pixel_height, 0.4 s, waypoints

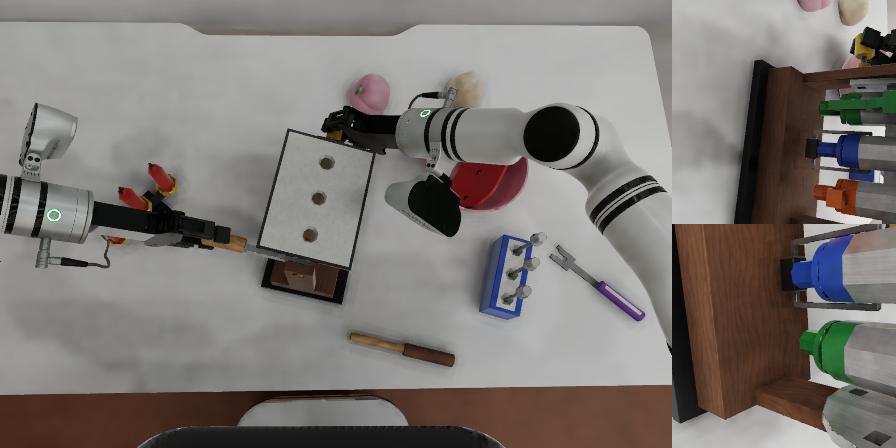R 21 667 321, -63 69 36, -69 -71 16, 20. L -135 624 157, 82 57 -1, 57 -82 -3, 38. Camera 782, 3 96 27, 100 -3 0

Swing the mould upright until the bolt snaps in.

R340128115500500499480 L214241140498499496500
